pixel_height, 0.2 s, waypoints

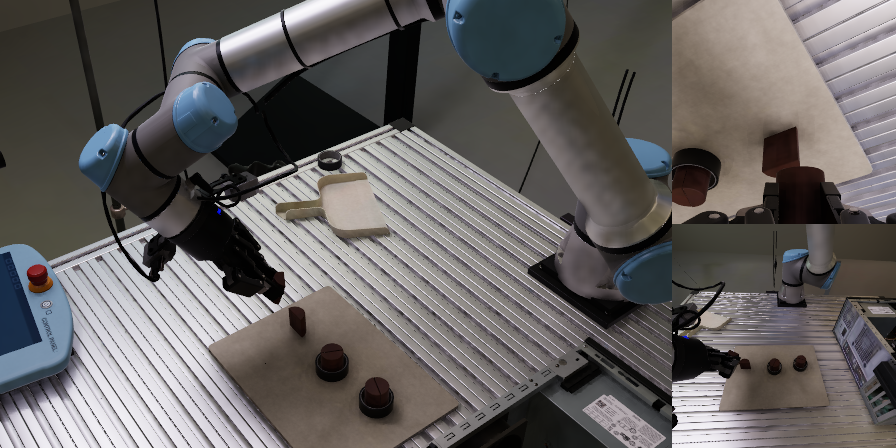R -96 793 876, 62 78 8, -11 -1 99, 25. Camera 891, 0 62 79, 100 0 0

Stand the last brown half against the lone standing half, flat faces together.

R277297092507453474475
